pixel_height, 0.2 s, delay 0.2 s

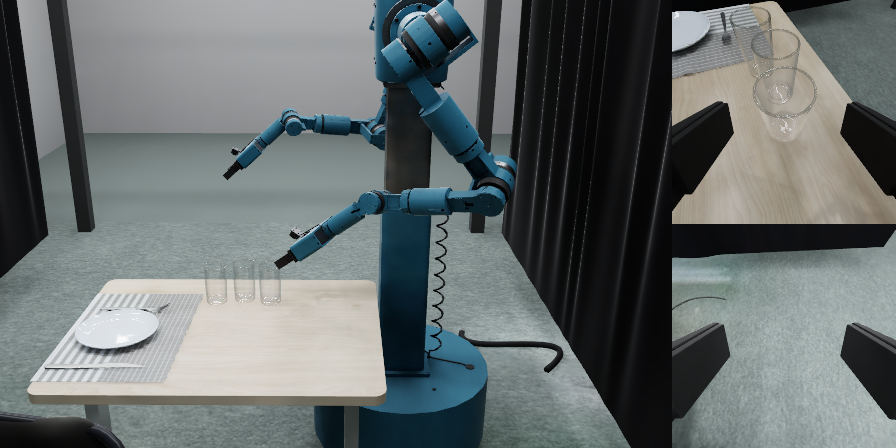R -375 676 2385, -73 68 3, 5 1 100, 72. L -133 734 1742, -73 62 29, 36 0 93, 72. Base. Camera 875, 0 34 94, 100 0 0

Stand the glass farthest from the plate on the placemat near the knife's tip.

R230172199 L282263124500501501500 B500500500
